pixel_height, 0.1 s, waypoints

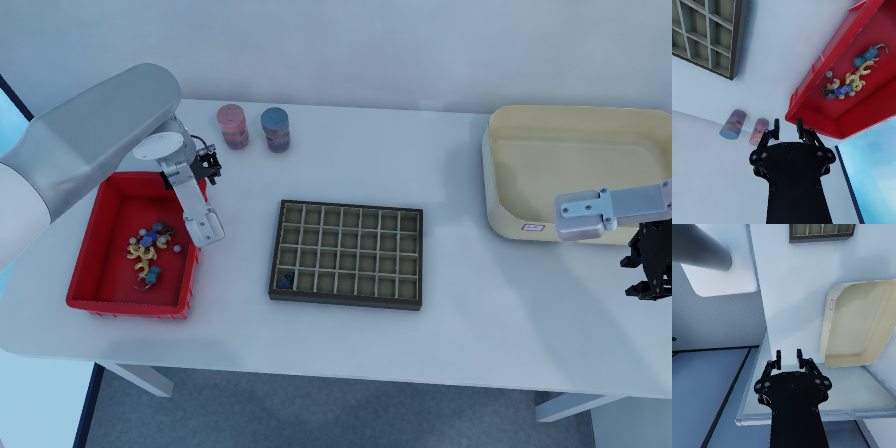R 353 593 231, 0 100 0, 7 0 100, 29. L -219 746 449, -1 97 23, -92 8 -39, 30. Camera 862, 0 89 45, 100 0 0

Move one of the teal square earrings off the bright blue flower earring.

R636274268500501500501 L138197111485436493501
